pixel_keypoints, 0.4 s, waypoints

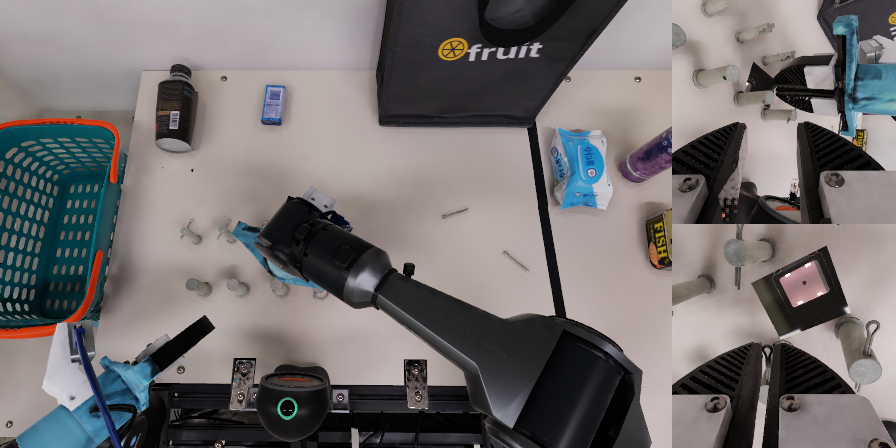R -78 69 629, -16 23 96, 87 49 3, 7. L -180 140 519, 56 -46 69, 55 -42 -72, 32. Camera 691, -1 -29 -96

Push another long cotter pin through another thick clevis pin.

R451557495441566496454577496 L275766500370652496357668503
